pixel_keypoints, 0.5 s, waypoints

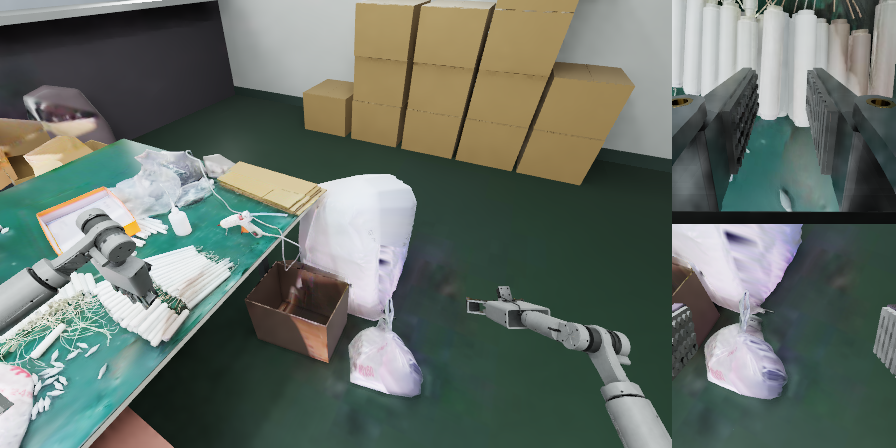R 411 214 892, -4 5 100, 100 0 4, 81. L -482 190 793, -22 60 77, 91 41 -6, 25. Base. Camera 755, 0 -77 -63

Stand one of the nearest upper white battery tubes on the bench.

L321593562331635545313619540 B500500500
